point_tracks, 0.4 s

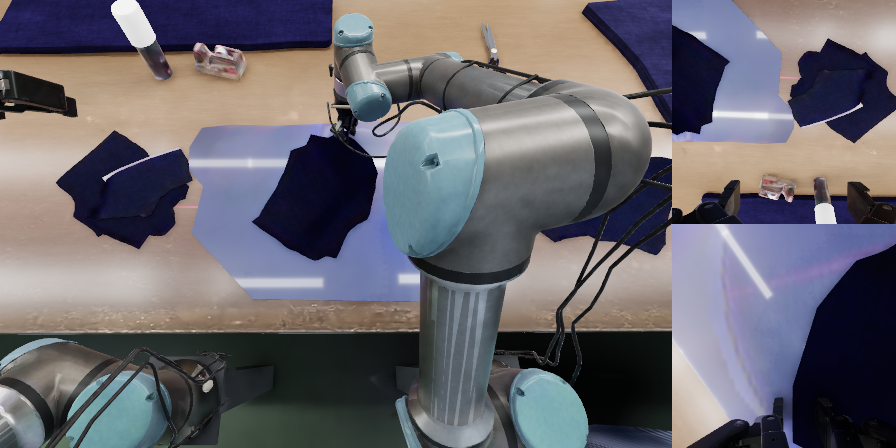R 33 -242 897, 0 38 92, -56 76 -32, 30. L -378 -146 418, 1 -14 99, -100 3 1, 87. Camera 756, 0 -38 -93
0: (349.9, 103.6, 0.786)
1: (353.0, 129.1, 0.905)
2: (343.0, 141.5, 0.889)
10: (-80.2, 81.9, 0.299)
11: (-3.0, 110.9, 0.419)
12: (80.6, 108.0, 0.417)

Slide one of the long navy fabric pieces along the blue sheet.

0: (349.9, 102.4, 0.783)
1: (350.1, 131.9, 0.897)
2: (346.0, 136.9, 0.891)
